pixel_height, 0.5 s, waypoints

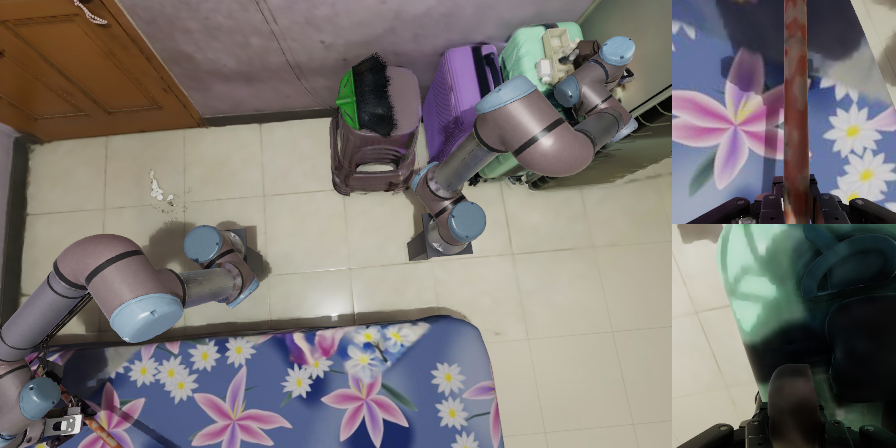R 844 1147 620, 37 93 -6, 15 0 99, 36. L -698 1140 -325, 20 97 -13, 42 4 91, 21. Camera 1824, 0 98 20, 100 0 0

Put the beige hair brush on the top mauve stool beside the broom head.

R597096770500500500464 L124417548521491540479
